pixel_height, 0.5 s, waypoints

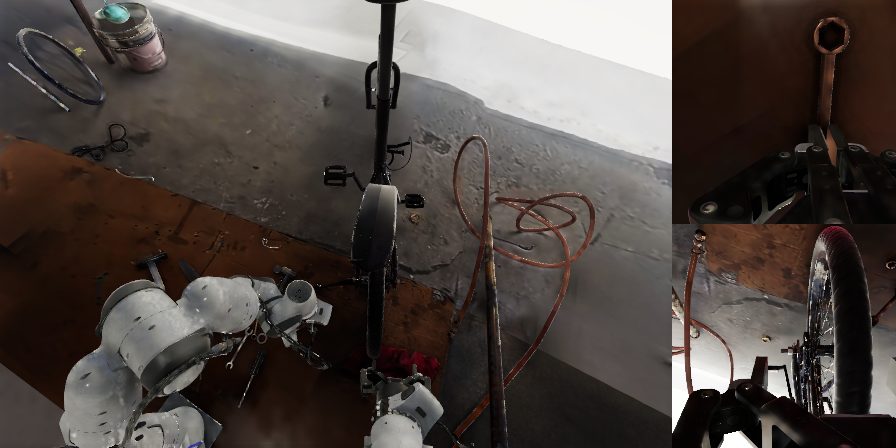R 138 830 93, 16 77 61, -99 10 13, 89. L -102 1198 280, 0 100 -2, -49 1 87, 9. Camera 1227, 0 86 51, 100 0 0

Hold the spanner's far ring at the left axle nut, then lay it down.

R392370394498497501499 L307322032501499501491
